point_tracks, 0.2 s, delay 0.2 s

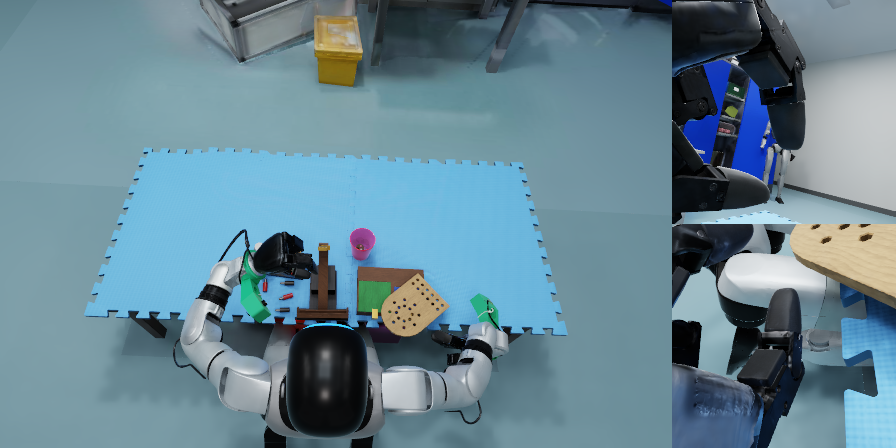R 257 286 1060, -99 -14 10, 4 34 94, 35, tips 5 66 126, 2 109 120, -42 46 51. L -55 106 923, 82 33 47, -57 35 75, 27, tips -5 -71 128, -6 -105 123, -46 -48 60. Camera 1105, 2 -52 -85
0: (484.2, 343.5, 1.048)
1: (438.4, 334.8, 1.034)
2: (434.5, 336.5, 1.086)
3: (0.005, 0.066, 0.126)
4: (0.002, 0.109, 0.120)
5: (-0.042, 0.046, 0.051)
10: (262.9, 256.0, 0.867)
11: (306.1, 274.4, 0.941)
12: (317.0, 268.9, 0.906)
13: (-0.005, -0.071, 0.128)
14: (-0.006, -0.105, 0.123)
15: (-0.046, -0.048, 0.060)

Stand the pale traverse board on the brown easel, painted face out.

0: (477.7, 350.3, 1.061)
1: (433.9, 332.4, 1.057)
2: (429.8, 337.3, 1.101)
3: (0.005, 0.065, 0.126)
4: (0.002, 0.110, 0.120)
10: (262.8, 255.9, 0.867)
11: (305.3, 274.7, 0.943)
12: (317.7, 268.5, 0.904)
13: (-0.005, -0.072, 0.128)
14: (-0.006, -0.104, 0.123)
